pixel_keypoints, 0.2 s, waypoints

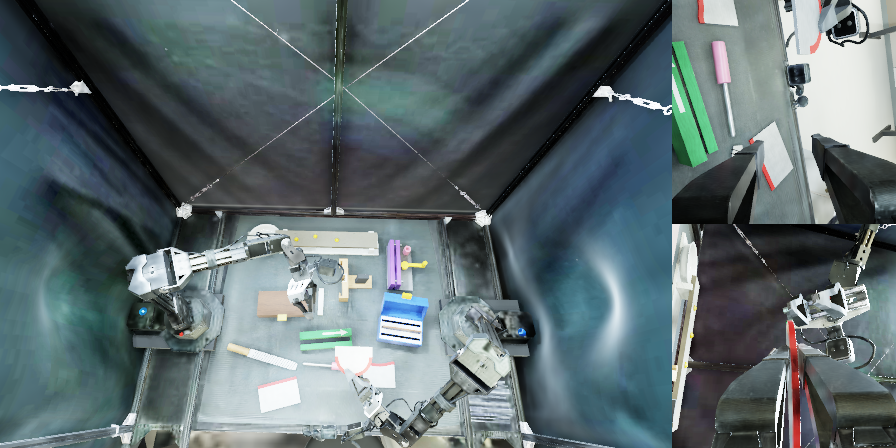R 32 410 961, -72 -67 19, -6 -22 -97, 4. L -70 248 976, 35 91 24, -12 29 -95, 31. Camera 1239, 2 -44 -90

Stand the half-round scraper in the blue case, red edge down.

R534752512506698506506701514 L470566533483628519486620512
